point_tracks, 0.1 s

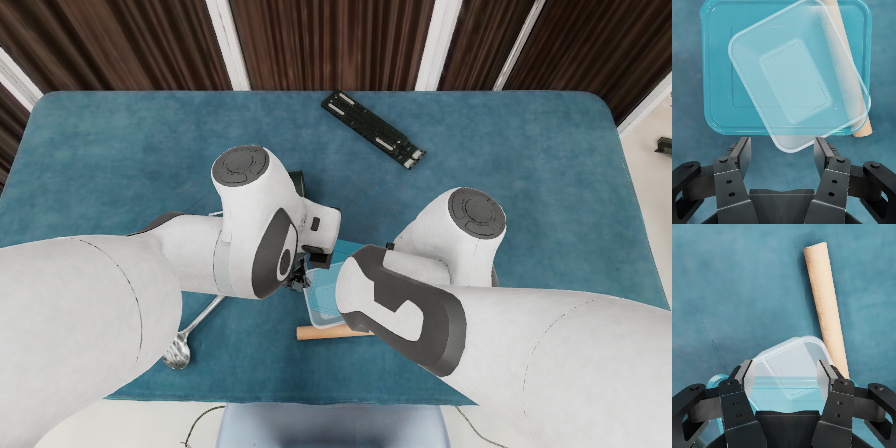R 89 107 786, -21 37 91, -22 89 -41, 53. L -51 75 802, 18 44 88, -22 89 -40, 53. Camera 868, 0 -41 -91
0: (410.0, 265.0, 0.677)
1: (389.4, 265.0, 0.801)
2: (382.2, 303.8, 0.771)
10: (289.9, 238.1, 0.697)
11: (303.0, 284.7, 0.788)
12: (313.0, 247.1, 0.817)

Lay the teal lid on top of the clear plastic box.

0: (401.2, 271.1, 0.678)
1: (382.4, 269.6, 0.802)
2: (374.4, 308.7, 0.773)
10: (290.4, 247.5, 0.692)
11: (304.4, 293.8, 0.782)
12: (314.9, 255.7, 0.811)
